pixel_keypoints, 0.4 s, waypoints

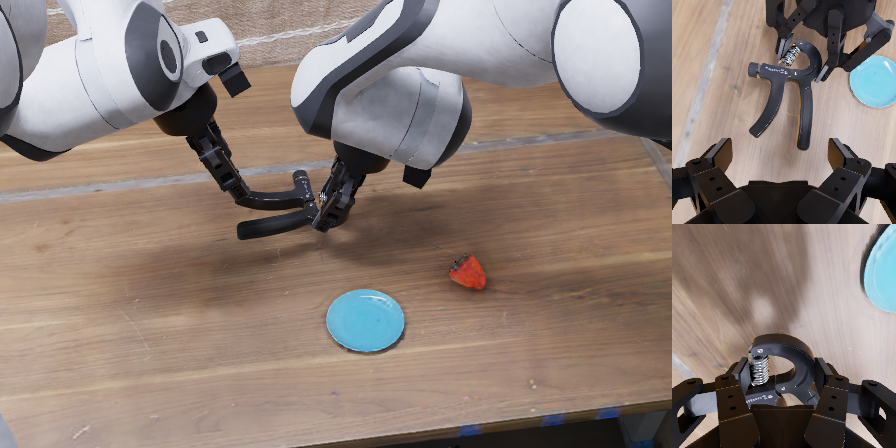R -11 -25 1104, -38 59 71, -17 71 -69, 54. L -132 -68 1037, 34 55 76, 38 66 -65, 85. Camera 854, 0 -70 -72

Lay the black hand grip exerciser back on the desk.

R524424531493494518488520543 L280319462346461462324377468
